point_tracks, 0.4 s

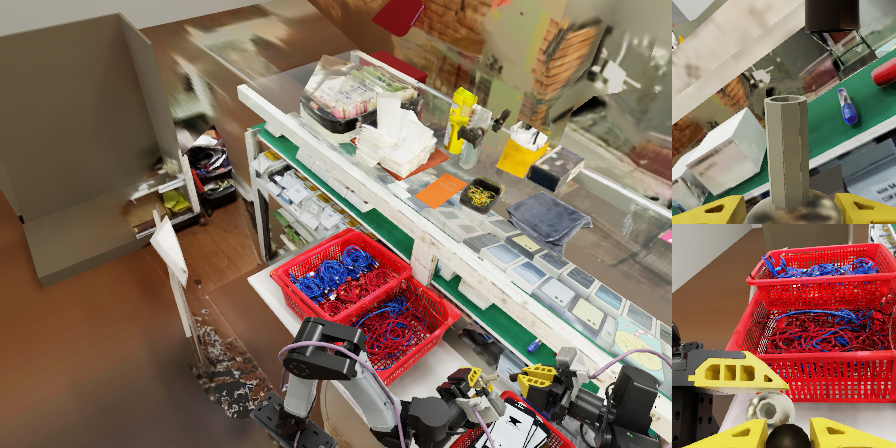R 370 299 908, -76 -31 58, 65 -41 64, 15. L 304 326 973, 73 -50 47, 58 82 -3, 33. Camera 1126, 0 -73 -68
0: (591.8, 410.0, 0.839)
1: (522.1, 382.8, 0.896)
2: (529.2, 371.5, 0.919)
10: (446.1, 419.9, 0.917)
11: (488.8, 390.3, 0.973)
12: (474.1, 369.6, 0.974)

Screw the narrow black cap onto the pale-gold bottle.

0: (590.5, 411.6, 0.835)
1: (522.0, 382.0, 0.895)
2: (525.8, 375.5, 0.908)
10: (446.1, 419.9, 0.917)
11: (484.2, 383.9, 0.973)
12: (478.6, 376.0, 0.974)
